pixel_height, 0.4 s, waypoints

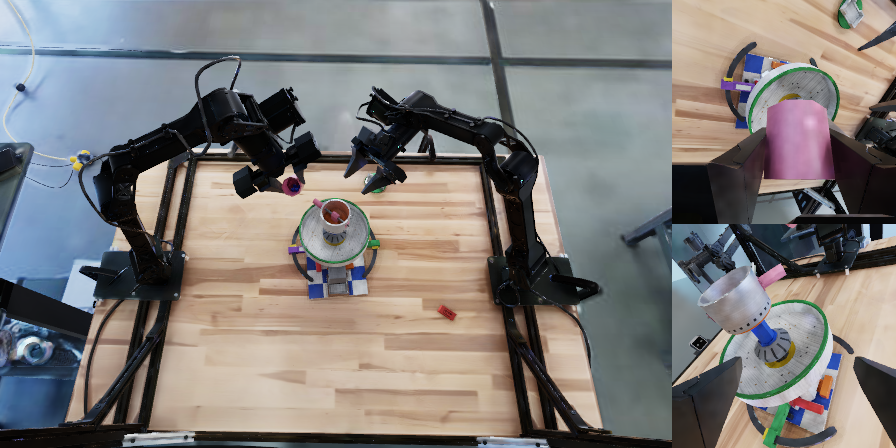R 56 826 495, -67 39 -63, -47 42 77, 79. L -86 747 440, 39 92 -7, 88 -35 33, 40. Camera 1024, 1 91 42, 100 -1 0

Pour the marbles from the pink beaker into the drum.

R357182198500500500501 L306182280497493496460
